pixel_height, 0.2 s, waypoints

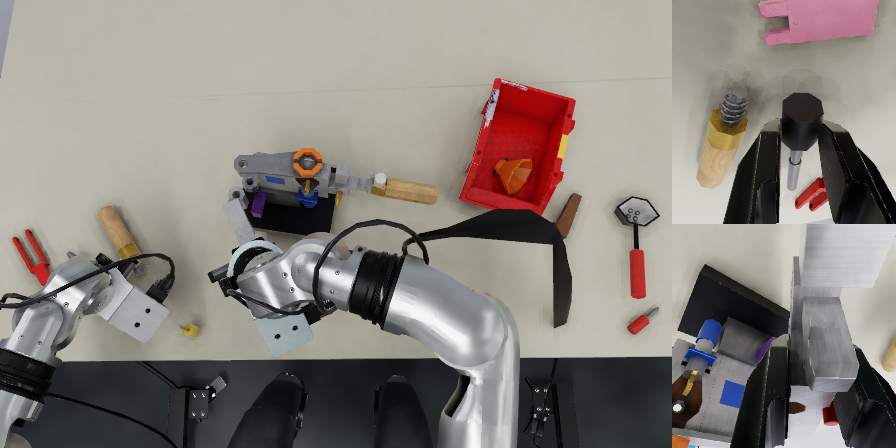R -91 699 135, -12 97 23, -90 0 -43, 20. L -297 788 122, -14 98 13, -57 2 -82, 20. Camera 823, 0 97 26, 100 0 0

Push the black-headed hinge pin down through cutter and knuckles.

R260266125500500500485 L123250095507478470486
